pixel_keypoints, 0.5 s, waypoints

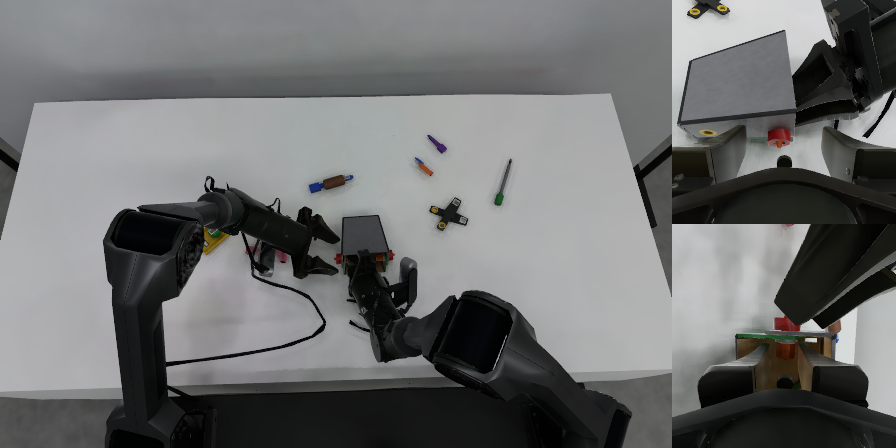R 35 75 954, -28 -51 81, -5 -84 -54, 23. L -10 60 940, 75 38 54, -3 83 -55, 63. Camera 954, -2 -38 -93

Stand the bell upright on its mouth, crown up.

R542634473522583475521562477 L435503475468593483490511485
